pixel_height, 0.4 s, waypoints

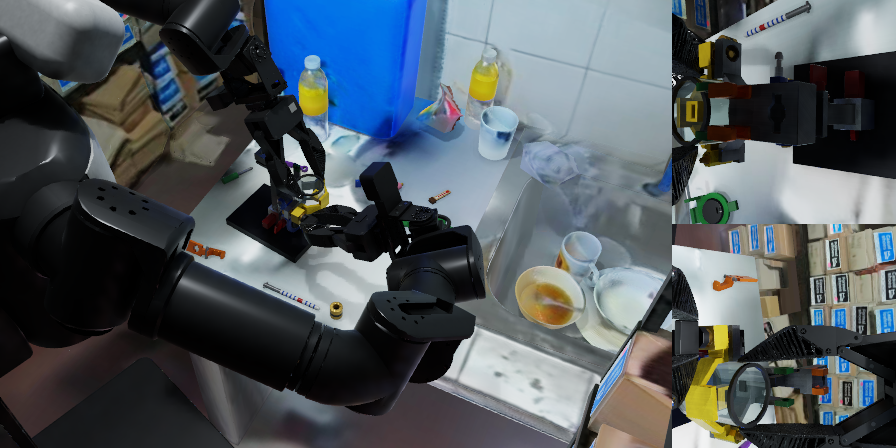R -43 938 815, -73 43 53, 60 3 80, 26. L -45 910 876, 41 86 -31, 59 0 80, 52. Camera 1068, 0 76 65, 100 0 0

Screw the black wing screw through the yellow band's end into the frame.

R311221131458501531474 L310185158500500500459
